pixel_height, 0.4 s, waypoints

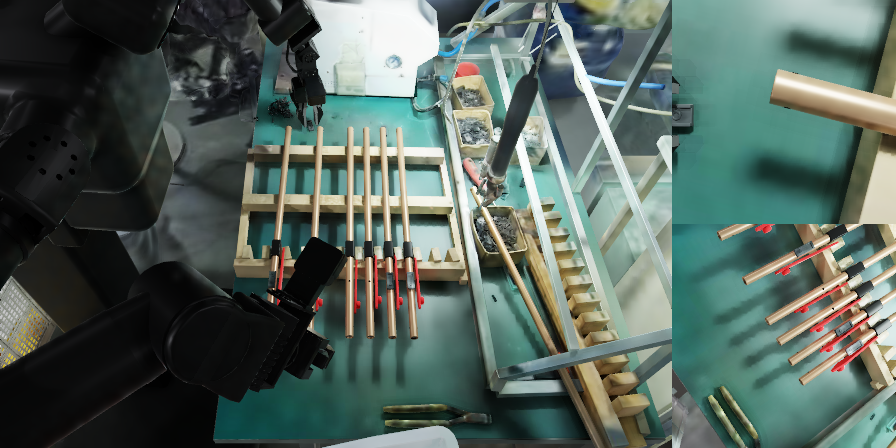R -35 706 313, 23 91 35, 84 0 -54, 29. L -73 1012 1114, 2 99 -11, -97 0 -23, 26. Camera 1039, 0 80 60, 100 0 0

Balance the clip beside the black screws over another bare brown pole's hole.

R312347334500500500501 L310122017500500500483
